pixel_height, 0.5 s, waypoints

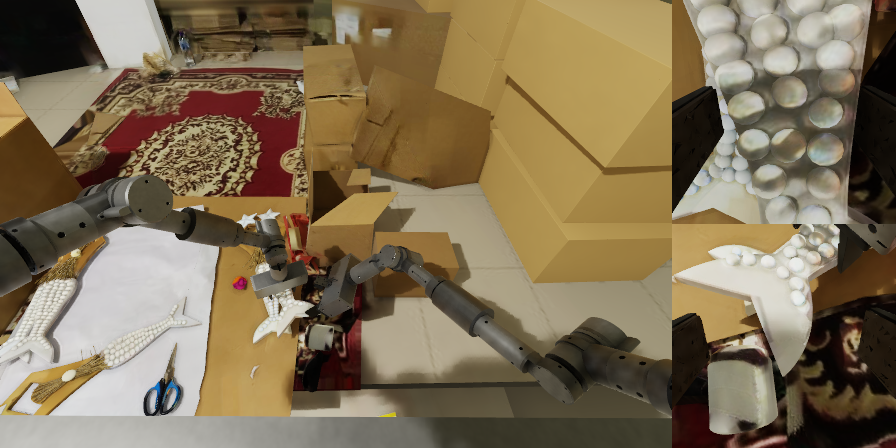R -51 809 465, -59 80 9, 23 7 97, 78. L -161 875 532, -10 96 27, 93 -1 38, 65. Base. Camera 955, 1 73 69, 100 -1 0

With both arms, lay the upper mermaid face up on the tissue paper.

R310303120500498499484 L282292080500500500459 B500500500
